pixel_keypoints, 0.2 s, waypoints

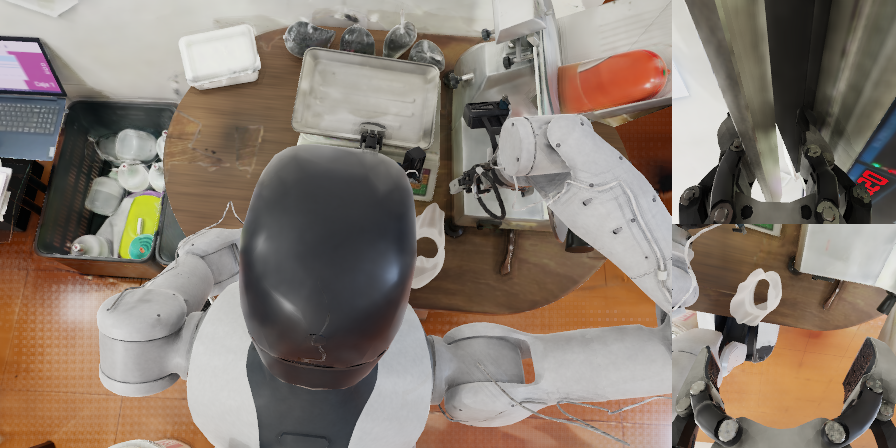R 267 -68 909, -4 13 99, 99 -10 5, 120. L 85 -215 1188, 14 -79 59, -5 59 81, 25. Camera 1198, 1 -30 -95

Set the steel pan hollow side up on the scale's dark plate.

R673420500610449500686437500 L532421504538370496538361513
